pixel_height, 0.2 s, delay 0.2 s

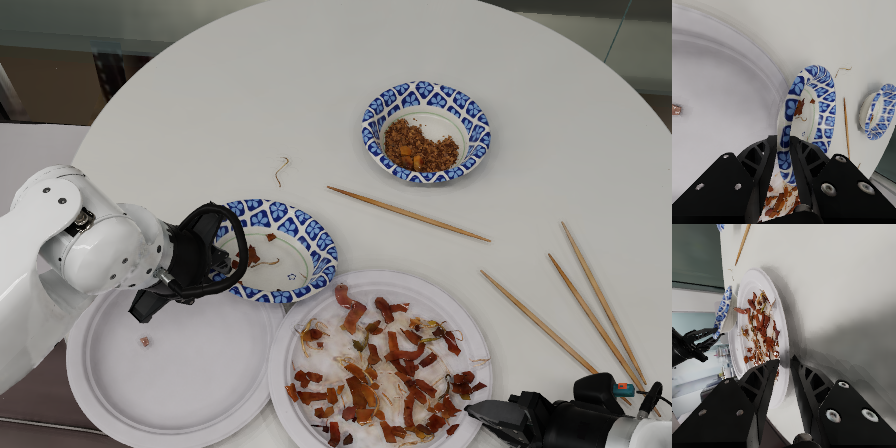R 160 805 257, -72 57 40, 50 82 -28, 10. L -136 755 409, 32 90 29, 61 -43 66, 8. Camera 827, 0 84 54, 100 0 0

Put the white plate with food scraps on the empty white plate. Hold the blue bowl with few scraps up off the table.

R487419022500500500490 L212268094506500495499
